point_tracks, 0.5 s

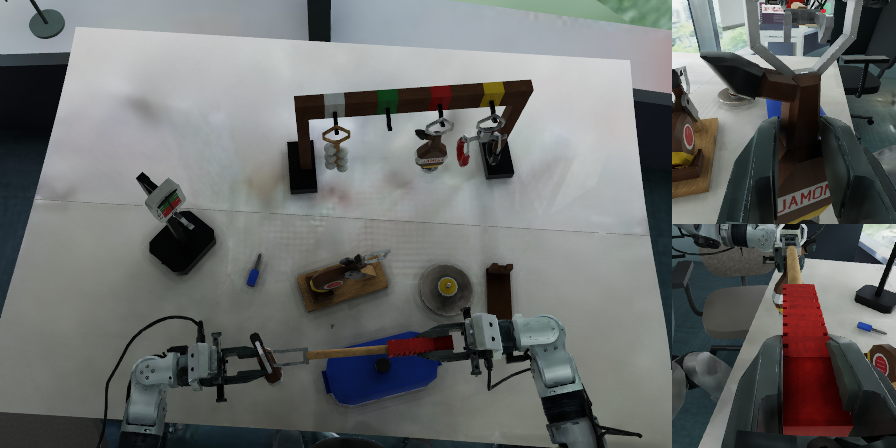R 131 182 920, -98 14 14, -8 -94 34, 22. L -112 217 963, 99 -9 6, 10 93 -34, 22. Camera 1132, 1 -37 -93
0: (505.4, 336.7, 0.904)
1: (425.5, 359.9, 0.913)
2: (421.8, 331.6, 0.927)
10: (186.8, 370.4, 0.955)
11: (265.0, 376.4, 0.955)
12: (263.4, 349.3, 0.970)

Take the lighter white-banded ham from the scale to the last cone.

0: (505.4, 336.7, 0.904)
1: (424.5, 352.5, 0.917)
2: (422.8, 339.0, 0.924)
10: (203.3, 371.3, 0.962)
11: (280.6, 372.3, 0.964)
12: (279.6, 356.2, 0.973)
